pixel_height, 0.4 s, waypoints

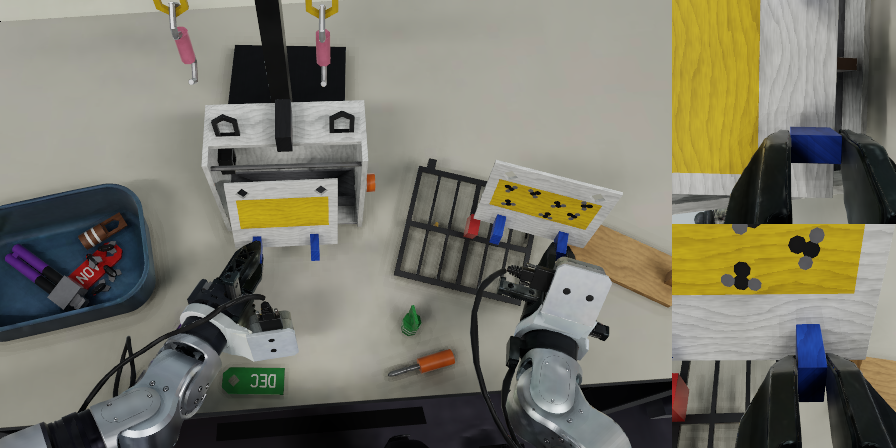R 234 589 231, 30 26 92, 95 -3 -31, 10. L -91 640 250, 37 30 88, 0 95 -33, 18. Camera 709, 0 91 41, 100 0 0

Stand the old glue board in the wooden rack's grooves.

R613258119507510498490 L261257064501502499482
